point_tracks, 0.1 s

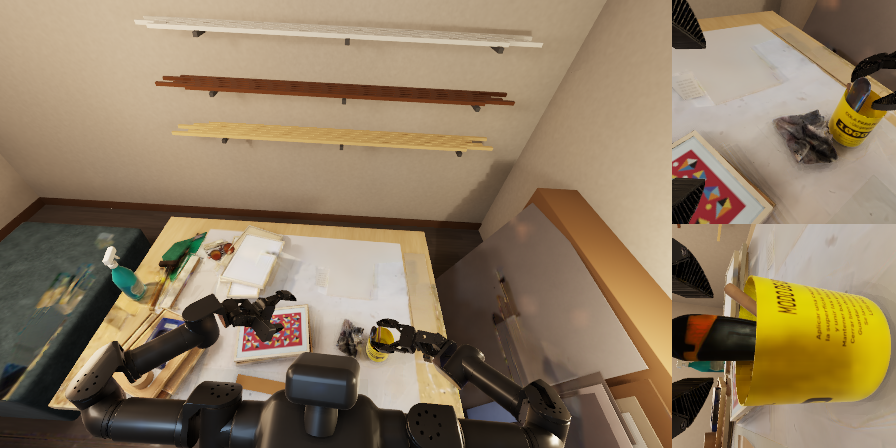R 156 426 1120, -83 4 55, -36 72 -59, 71. L -168 329 1069, 62 24 75, -42 90 7, 105. Camera 1241, 4 -70 -71
0: (405.8, 338.8, 1.054)
1: (379.1, 322.6, 1.147)
2: (372.7, 344.6, 1.093)
10: (264.7, 312.1, 0.980)
11: (283.9, 327.2, 1.074)
12: (297.7, 297.4, 1.065)

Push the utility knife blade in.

0: (406.8, 339.2, 1.053)
1: (380.0, 322.8, 1.146)
2: (373.6, 345.1, 1.092)
10: (264.7, 312.1, 0.980)
11: (284.0, 327.2, 1.074)
12: (297.7, 297.4, 1.065)
